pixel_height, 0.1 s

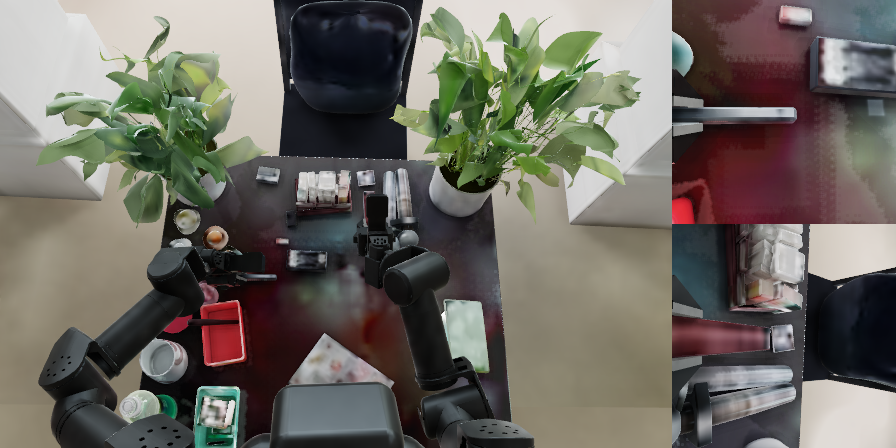R 79 1183 472, -2 73 68, 100 0 2, 29. L -251 1284 375, 26 96 11, -1 11 -99, 12. Camera 1328, -1 93 37, 100 1 0

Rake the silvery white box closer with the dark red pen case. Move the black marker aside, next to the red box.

R370205140497500499471 L241279028499500500488
